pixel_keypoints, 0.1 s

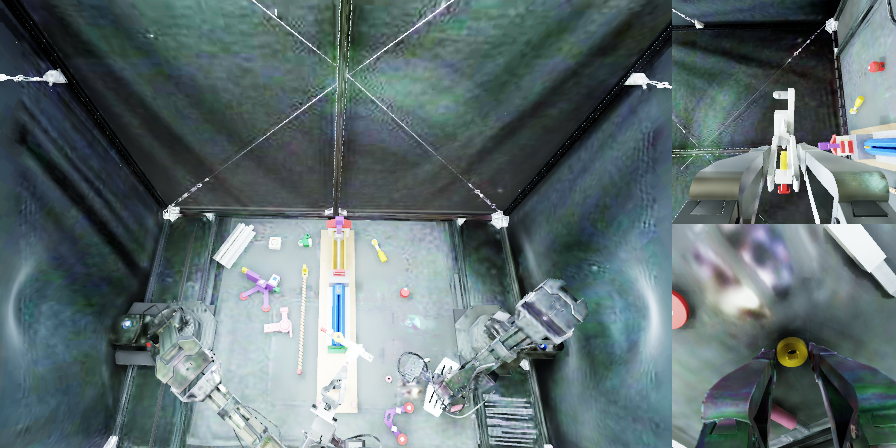R 291 485 1102, -2 45 89, 51 -77 40, 22. L 18 342 869, 51 -75 42, -5 46 89, 21. Camera 1216, 2 -45 -89

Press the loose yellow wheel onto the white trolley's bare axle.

R611742483597751489600741481 L478790495506717490507715512
